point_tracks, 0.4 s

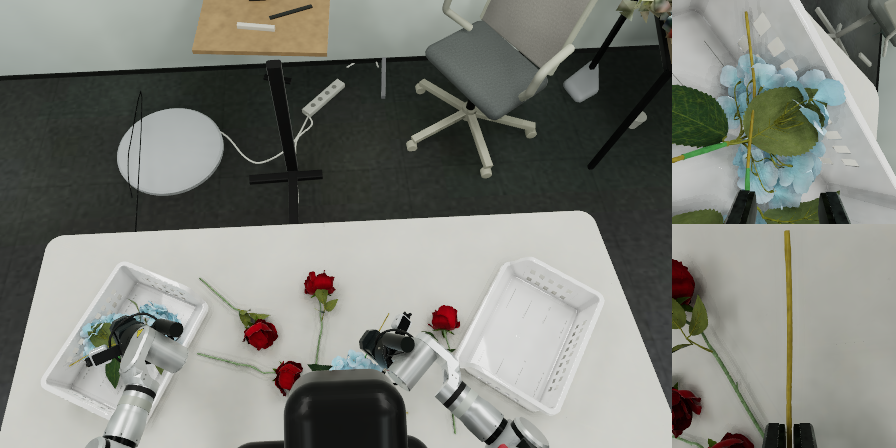R 95 331 1294, -33 12 94, 74 65 18, 3. L -567 296 1283, -68 4 73, -30 -93 -22, 35. Camera 1417, 0 -46 -89
0: (391.0, 353.3, 1.182)
1: (368.4, 344.9, 1.292)
2: (374.6, 350.1, 1.296)
10: (139.6, 341.4, 1.195)
11: (118.5, 326.1, 1.277)
12: (126.6, 344.4, 1.289)

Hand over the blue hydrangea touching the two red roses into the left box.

0: (348.1, 355.8, 1.104)
1: (314.7, 342.5, 1.193)
2: (321.2, 342.2, 1.205)
10: (139.8, 341.3, 1.195)
11: (118.4, 325.9, 1.277)
12: (126.8, 344.4, 1.289)
